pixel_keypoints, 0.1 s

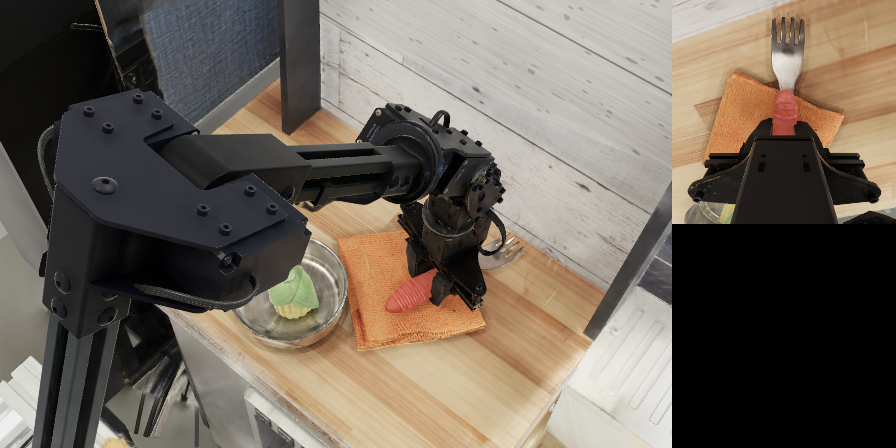R 80 45 680, 0 55 84, 54 70 -46, 21. Camera 612, 0 -55 -84

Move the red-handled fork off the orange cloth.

R615421444590546446605573459
